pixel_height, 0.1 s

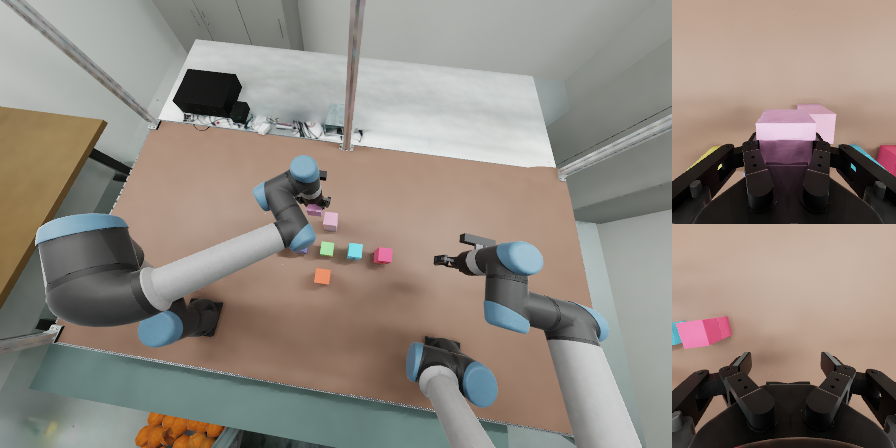R 411 718 45, 0 100 0, 97 0 -25, 85. L -87 756 293, 0 100 0, 99 0 -14, 51. Camera 959, 0 96 27, 100 0 0

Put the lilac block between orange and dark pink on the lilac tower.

R448266241500500500501 L329211213500499500460
